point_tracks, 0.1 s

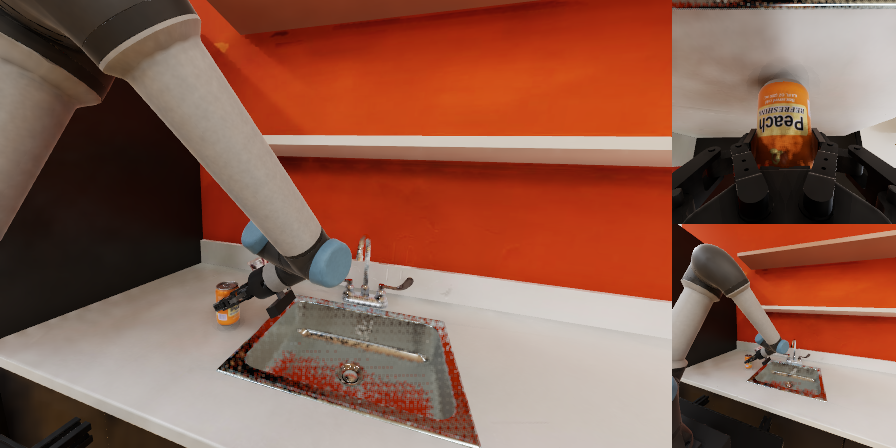R -282 199 632, -84 45 30, -27 15 -95, 53. Camera 385, 5 -98 -17
0: (262.4, 283.2, 0.596)
1: (237.2, 294.3, 0.667)
2: (217.9, 306.9, 0.598)

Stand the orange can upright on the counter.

0: (262.6, 285.4, 0.597)
1: (232.3, 299.4, 0.649)
2: (223.6, 305.0, 0.617)
